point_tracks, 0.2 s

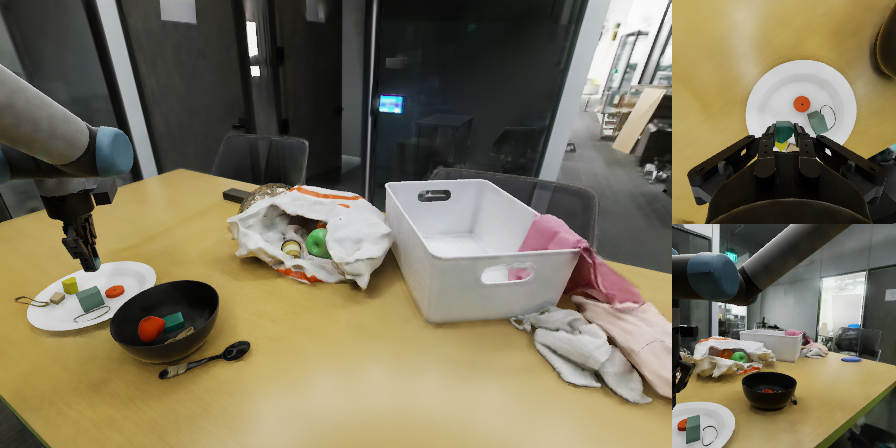R -522 75 702, 0 90 43, 41 40 -82, 27. Camera 454, 0 -90 -44
0: (70.7, 206.9, 0.650)
1: (92.3, 253.9, 0.722)
2: (87.8, 264.7, 0.683)

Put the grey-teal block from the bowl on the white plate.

0: (70.3, 207.0, 0.651)
1: (90.5, 256.8, 0.712)
2: (88.6, 261.5, 0.695)
